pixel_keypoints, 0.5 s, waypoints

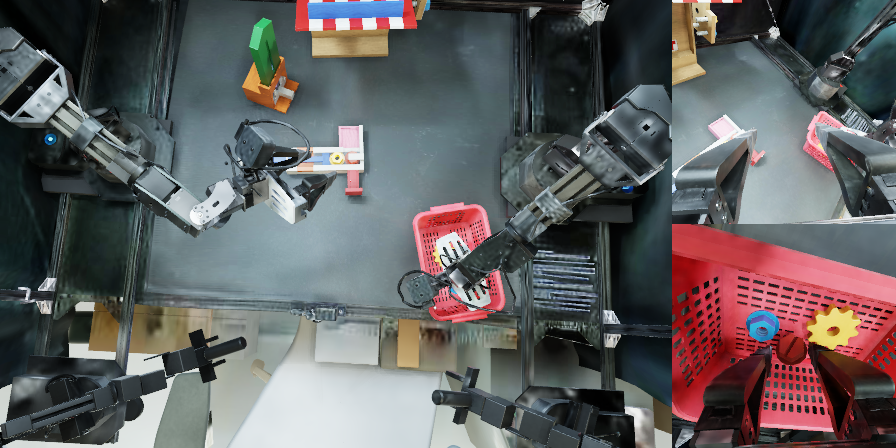R 264 100 1011, 14 13 98, -40 -90 18, 34. L -28 -97 791, 78 -42 46, 62 59 -51, 58. Camera 1048, 0 -18 -98

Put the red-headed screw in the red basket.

R640562412638584422625547423 L422456501499433499468394502
